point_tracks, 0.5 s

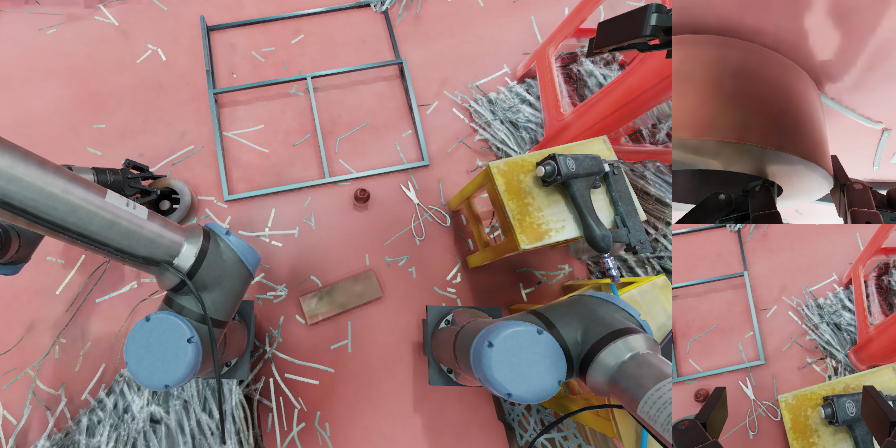R 345 -206 397, 1 -26 97, 100 1 -1, 87. L -487 -111 952, 63 -6 77, -35 -91 22, 36. Camera 945, 0 -23 -97
0: (748.1, 14.1, 0.281)
1: (583.2, 48.7, 0.398)
2: (674.9, 49.5, 0.397)
10: (115.2, 182.9, 0.860)
11: (161.3, 175.8, 0.958)
12: (166.0, 193.4, 0.946)

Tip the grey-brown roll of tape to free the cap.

10: (110.8, 175.1, 0.803)
11: (160.5, 174.9, 0.902)
12: (162.5, 181.5, 0.897)
